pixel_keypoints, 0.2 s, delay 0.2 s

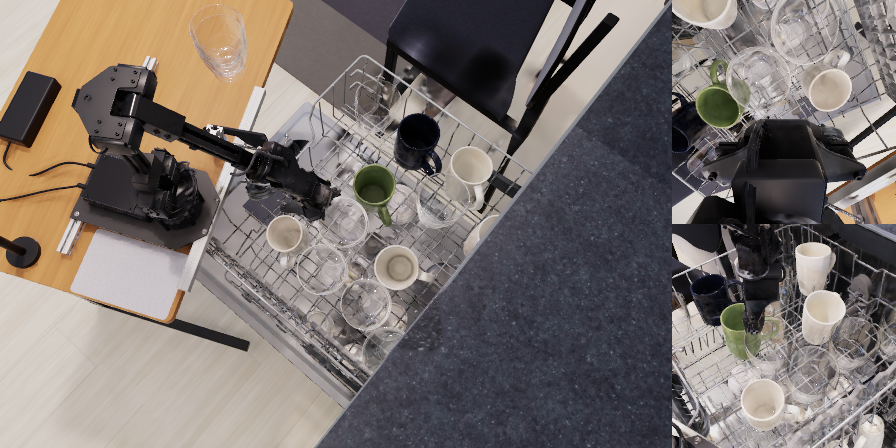R -39 -34 959, 6 15 99, -94 33 1, 27. Camera 1118, 0 -30 -95

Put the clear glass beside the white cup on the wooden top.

R481497520503506517474516518
